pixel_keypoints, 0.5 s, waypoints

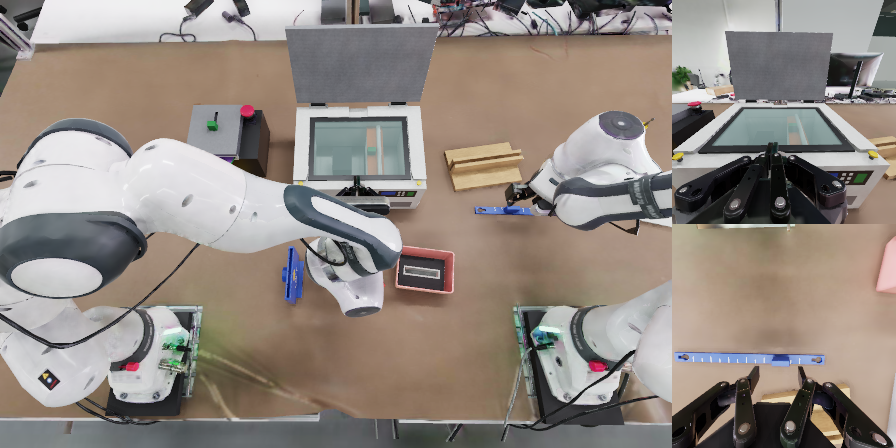R 501 -59 920, 2 32 95, -100 -1 2, 61. L 54 -106 863, 0 -78 62, 100 -1 -1, 1. Camera 938, -2 -32 -95

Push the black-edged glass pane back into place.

R701445534695472530662472530 L526497476527439477522439477
